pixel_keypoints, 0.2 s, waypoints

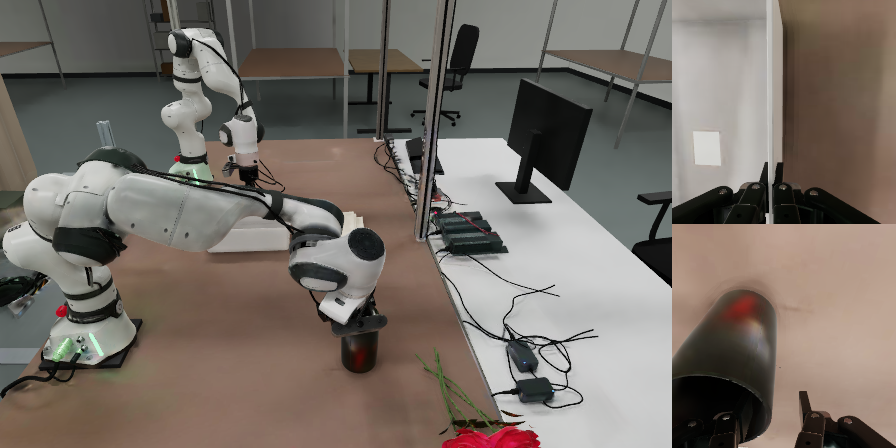R 14 235 1058, -12 57 81, -97 12 -23, 44. L -341 -72 1739, 1 92 40, -7 -40 91, 4. Camera 886, 0 -87 -50

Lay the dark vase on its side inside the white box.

R513614503520643501495649502 L414432501417474498416475505
